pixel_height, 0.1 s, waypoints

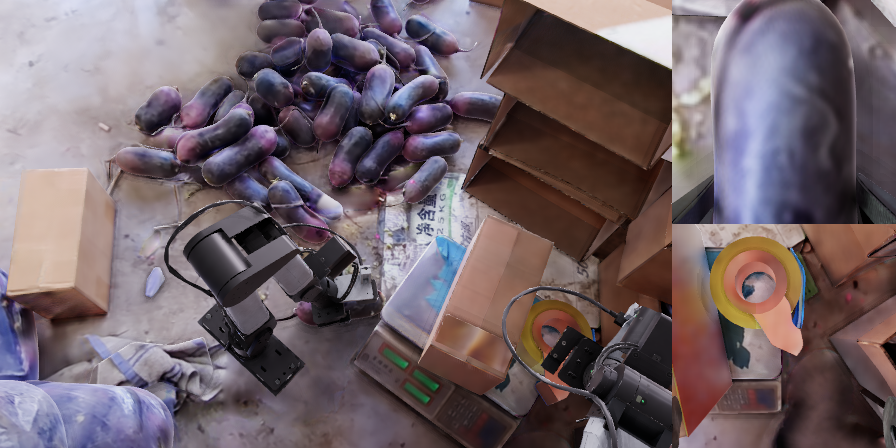R 369 853 163, 24 92 31, 80 0 -60, 97. L 13 1183 362, 38 92 3, 14 -3 -99, 64. Camera 1213, 0 91 42, 100 0 0

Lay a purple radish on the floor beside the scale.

R595372360500500500501 L344301036504499498460
